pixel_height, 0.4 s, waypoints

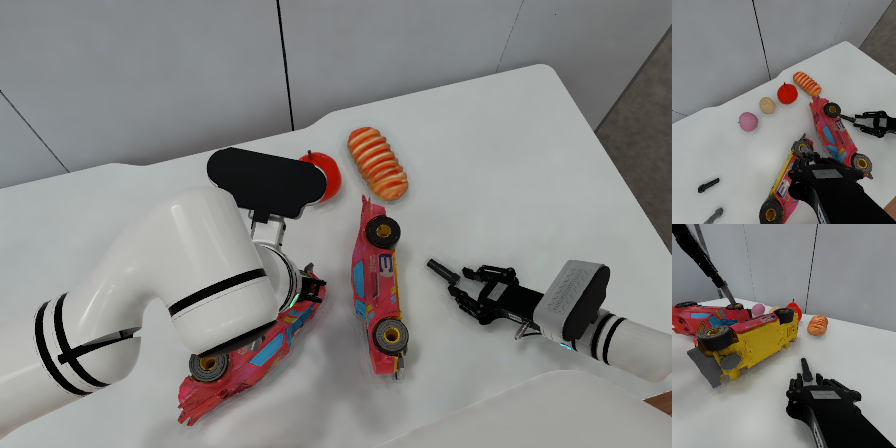R 189 728 269, -63 56 53, 65 1 76, 32. L -54 582 217, 5 93 35, 97 4 -24, 18. Camera 748, 0 89 45, 100 0 0

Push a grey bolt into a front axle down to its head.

R459281018500500500501 L292281160500500500482
